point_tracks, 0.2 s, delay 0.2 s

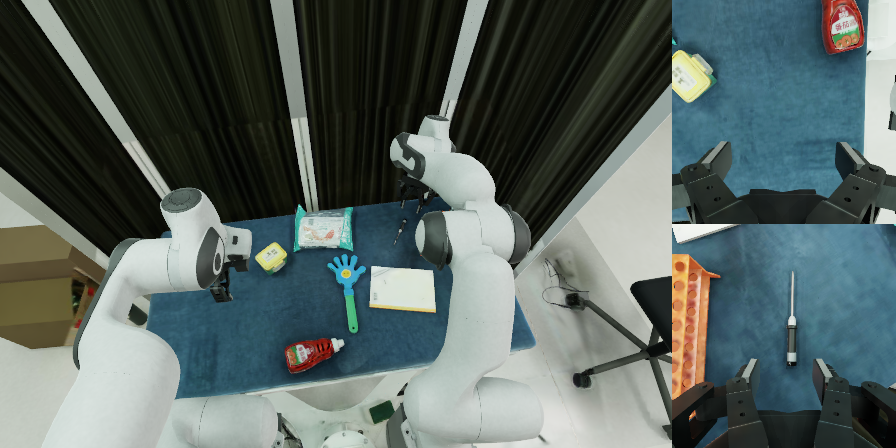R 265 -63 1277, -11 76 64, -91 -33 25, 45. L -264 143 901, 2 57 82, 6 82 -57, 85. Camera 1115, -2 -57 -82
0: (419.7, 177.5, 1.200)
1: (419.9, 209.2, 1.269)
2: (402.2, 203.3, 1.285)
10: (216.2, 257.6, 0.802)
11: (227.9, 301.0, 0.871)
12: (232.4, 262.7, 0.930)

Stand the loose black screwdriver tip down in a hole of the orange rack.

0: (417.2, 177.6, 1.207)
1: (417.8, 209.1, 1.274)
2: (400.3, 203.2, 1.292)
